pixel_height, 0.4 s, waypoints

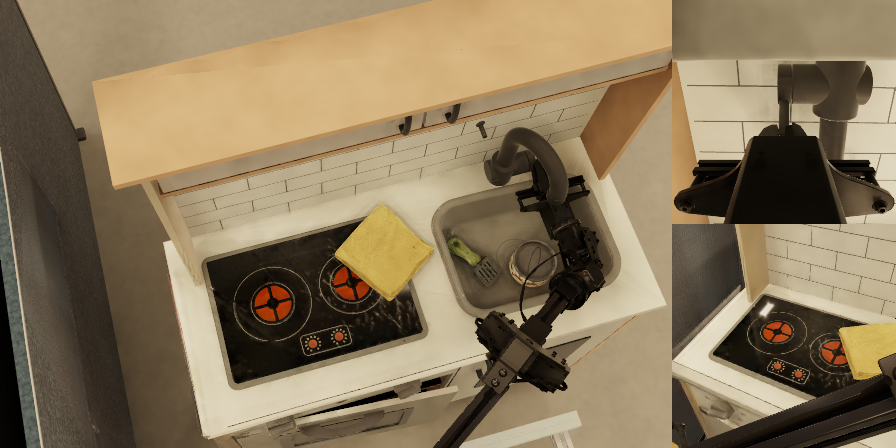R 288 1061 497, -26 4 96, -96 1 -26, 8. Camera 1123, 0 93 36, 100 0 0

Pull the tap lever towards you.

R542186040484500495497
